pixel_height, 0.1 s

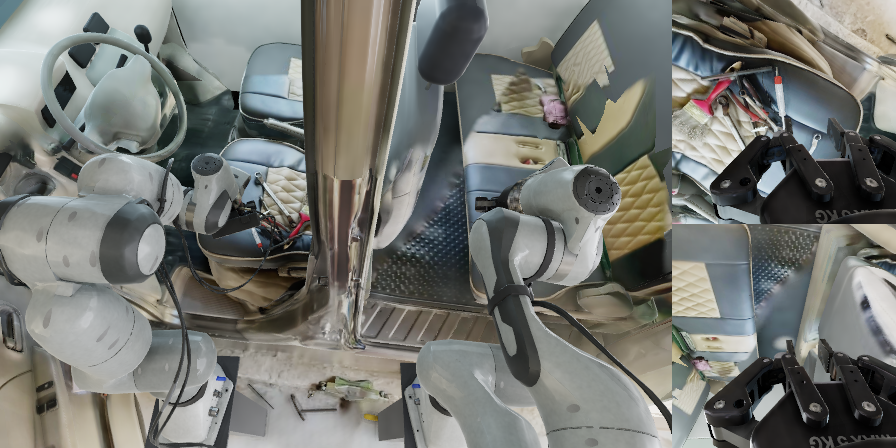R 363 736 464, -1 88 47, -100 -2 2, 32. L -275 1040 590, -1 99 12, -94 2 -33, 45. Camera 1215, 2 87 49, 100 -2 0

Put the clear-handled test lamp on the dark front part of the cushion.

R491208479500500500493 L241224157498497500495
